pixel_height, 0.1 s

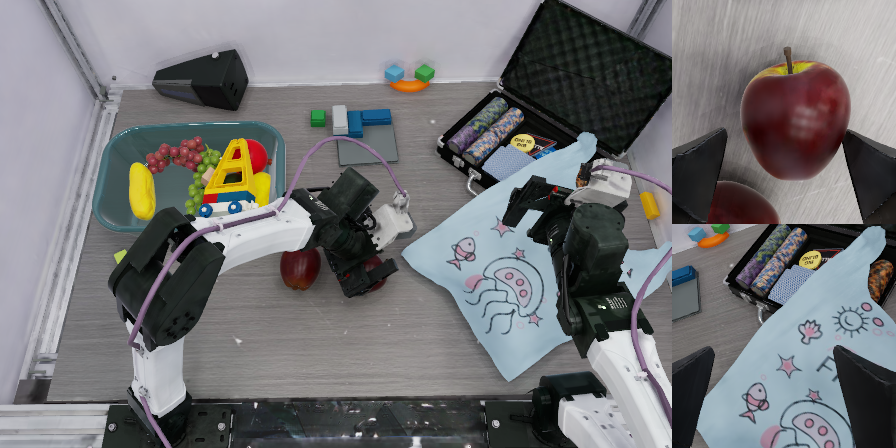R 308 753 475, 10 23 97, 96 23 -15, 85. L 16 927 440, 45 88 12, 34 -5 -94, 85. Camera 970, -2 87 50, 100 2 0

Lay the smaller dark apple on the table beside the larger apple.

R544199218 L356269046500500500501
